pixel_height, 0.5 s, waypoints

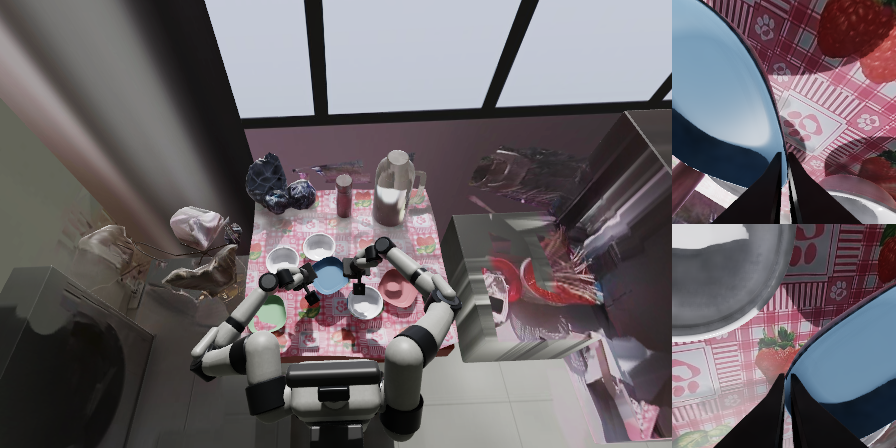R 20 1259 611, -29 96 3, -96 -29 -6, 4. L -135 1257 603, 23 90 36, -85 37 -38, 4. Camera 1347, -2 83 56, 100 3 0

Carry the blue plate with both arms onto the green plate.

R310300095501523499496 L269295094499524499496
